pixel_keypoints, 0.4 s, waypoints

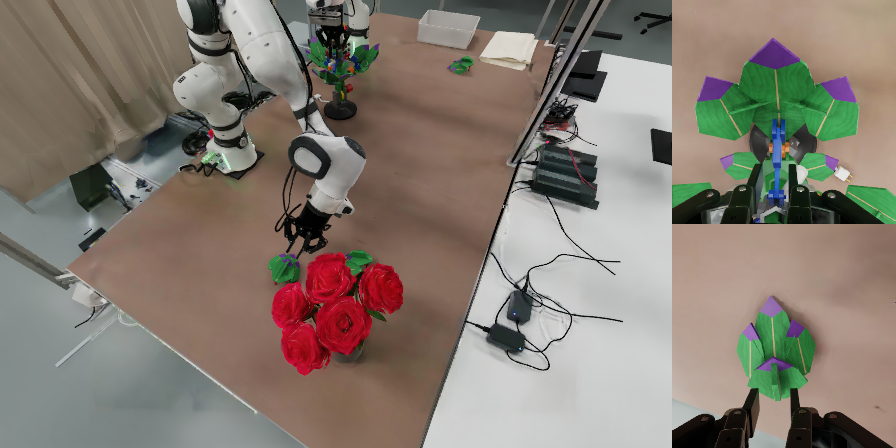R -119 79 888, -47 75 47, 84 54 -2, 31. L -8 -672 1224, 3 60 80, -95 -22 20, 24. Camera 866, -3 -60 -80

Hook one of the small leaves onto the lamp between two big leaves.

R474496491447538484464554486 L497198500494247499502249501
